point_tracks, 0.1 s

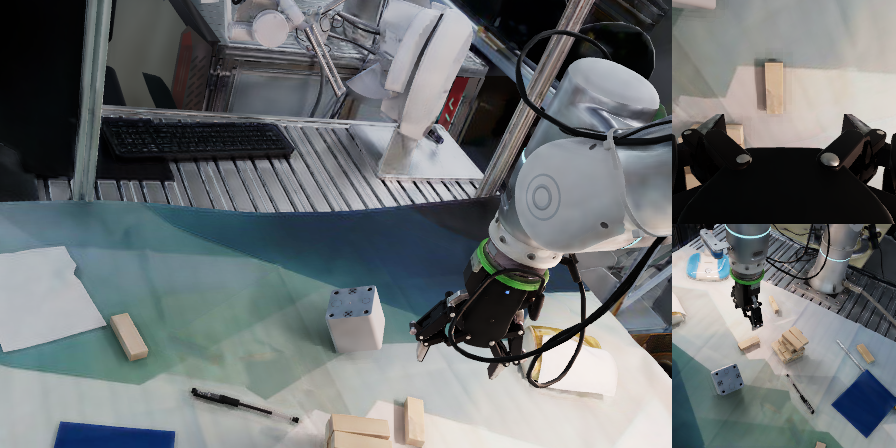R 159 196 989, -28 77 56, 96 26 13, 95. Camera 789, 29 -77 -57
0: (488.7, 305.9, 0.921)
1: (413.3, 358.7, 0.982)
2: (492.3, 378.5, 0.996)

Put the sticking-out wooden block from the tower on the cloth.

done
